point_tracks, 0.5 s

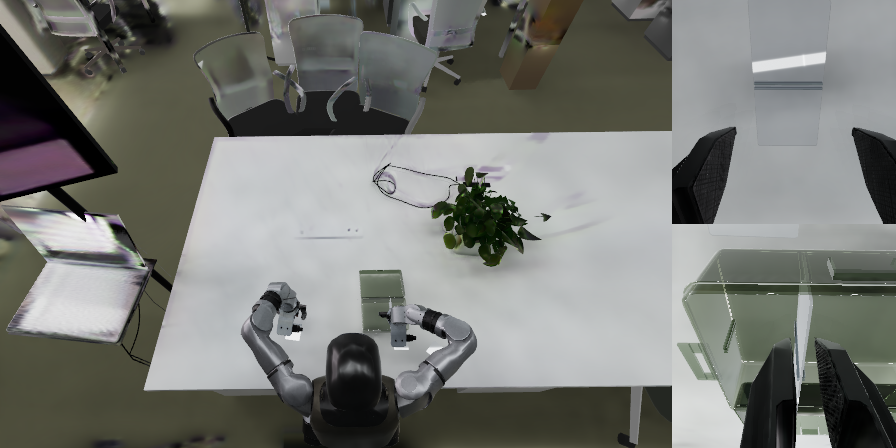R 198 329 1143, 2 33 94, -100 2 1, 12. L -151 325 1152, 2 55 83, -99 -11 9, 66. Camera 1192, -2 -55 -83
0: (399.0, 316.7, 1.030)
1: (398.0, 319.0, 1.143)
2: (388.8, 319.2, 1.143)
10: (287.9, 305.3, 1.052)
11: (280.5, 315.6, 1.156)
12: (304.8, 319.0, 1.148)

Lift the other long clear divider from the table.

0: (398.9, 312.7, 0.997)
1: (400.6, 315.5, 1.111)
2: (381.4, 315.5, 1.109)
10: (287.9, 305.2, 1.052)
11: (280.4, 315.5, 1.156)
12: (304.9, 318.9, 1.148)
